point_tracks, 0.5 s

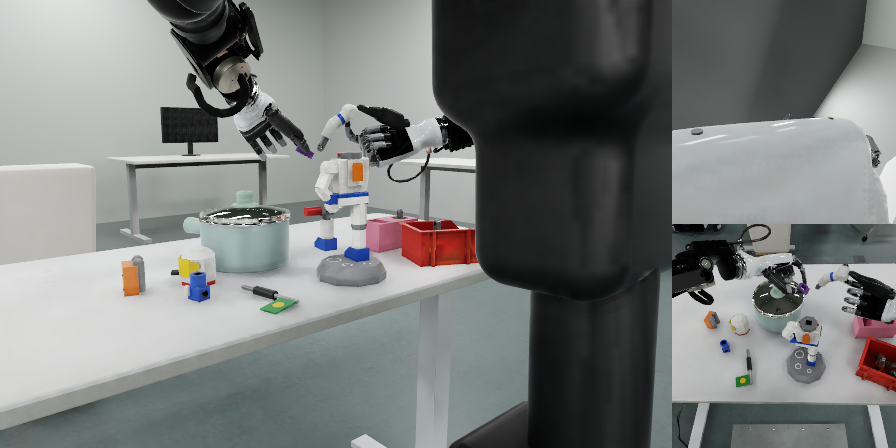R 31 -204 979, -76 -63 -12, -63 69 35, 24, tips -67 134 179, -67 173 195, -65 125 142, -84 131 131, -103 137 119. L -57 -138 952, 82 40 41, -34 -23 91, 26, tips 38 113 195, 42 173 210, 45 124 155, 66 127 146, 87 134 139. Camera 254, 0 -98 -18
0: (401.0, 156.2, 0.994)
1: (360.3, 105.1, 0.971)
2: (345.1, 123.3, 0.987)
3: (-0.067, 0.134, 0.179)
4: (-0.067, 0.173, 0.195)
5: (-0.065, 0.125, 0.142)
6: (-0.084, 0.131, 0.131)
7: (-0.103, 0.137, 0.119)
10: (245.2, 115.5, 0.903)
11: (300.7, 146.5, 0.973)
12: (308.1, 149.0, 0.931)
13: (0.038, 0.113, 0.195)
14: (0.042, 0.173, 0.210)
15: (0.045, 0.124, 0.155)
16: (0.066, 0.127, 0.146)
17: (0.087, 0.134, 0.139)

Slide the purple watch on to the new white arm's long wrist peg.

0: (401.4, 154.0, 0.986)
1: (356.8, 106.9, 0.973)
2: (349.8, 115.1, 0.980)
10: (258.8, 118.1, 0.912)
11: (312.6, 149.3, 0.978)
12: (316.2, 151.5, 0.961)
